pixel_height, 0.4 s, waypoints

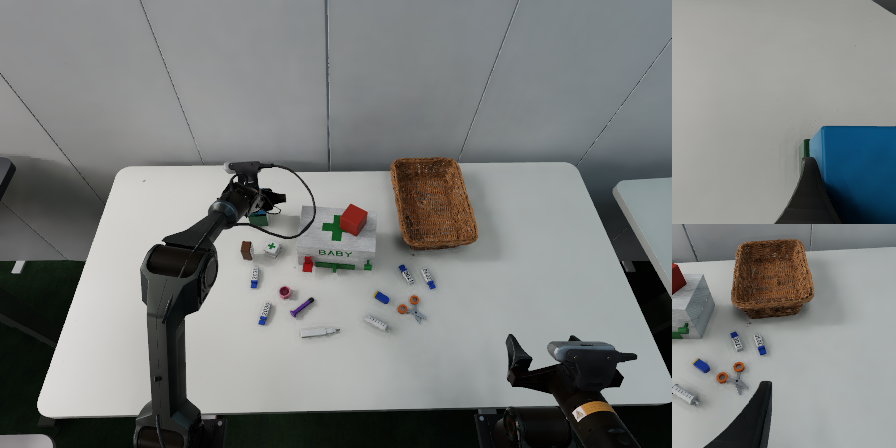R 349 677 209, -2 50 87, 100 5 0, 98. L -201 871 643, -3 81 58, 100 0 6, 49. Camera 963, 1 84 55, 100 -1 0

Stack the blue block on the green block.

L256202082501499500489
